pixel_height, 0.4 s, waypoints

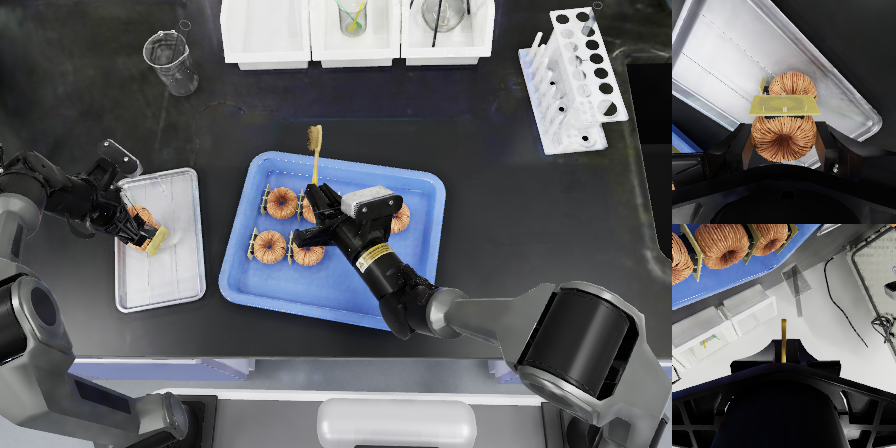R -72 714 328, -56 16 82, -76 -51 -42, 4. L -378 779 320, 19 97 15, -78 6 63, 53. Camera 856, -6 93 36, 100 7 0

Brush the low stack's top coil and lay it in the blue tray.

R320194142500500500496 L159202113495470475459
